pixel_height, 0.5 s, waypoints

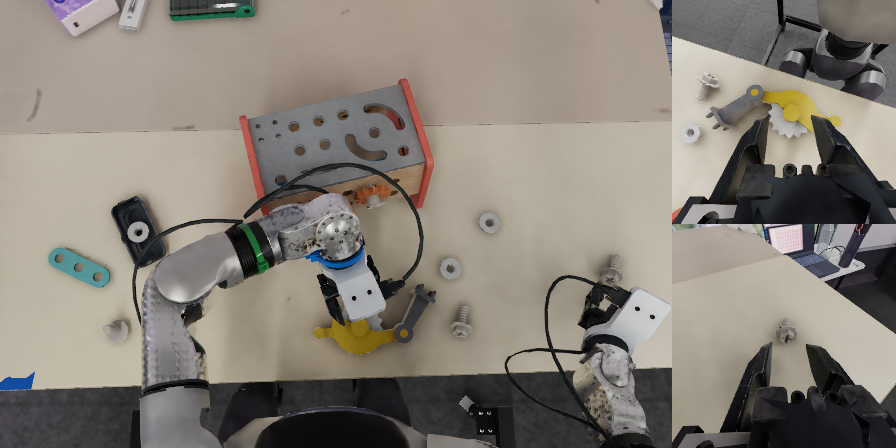R 415 799 110, 43 53 73, 86 0 -50, 38. L 40 778 80, 23 78 -58, -93 1 -37, 47. Camera 847, 1 97 26, 100 -1 0

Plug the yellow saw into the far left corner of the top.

R613294047500500500501 L359325036499500501499
